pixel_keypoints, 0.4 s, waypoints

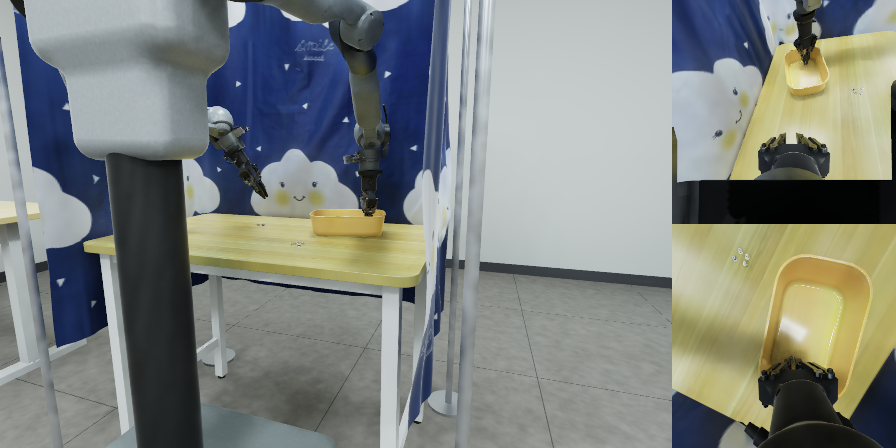R 105 18 1267, 1 98 19, -17 -18 97, 10. L -249 -101 1370, 53 82 22, -16 35 -92, 26. Camera 265, -1 -98 -18

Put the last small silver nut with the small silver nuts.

R529434489528491493527489486 L409413500426461496431453503
